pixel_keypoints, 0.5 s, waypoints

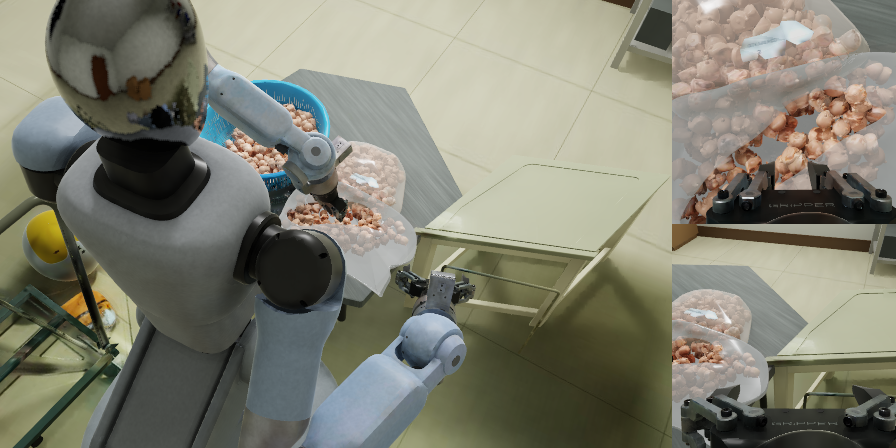R 200 92 1213, 17 -32 93, 98 18 -12, 103. L 1 -19 1464, 17 40 90, 72 57 -39, 32. Camera 1263, 1 -57 -82

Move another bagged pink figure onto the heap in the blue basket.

L493465521508505520496489518
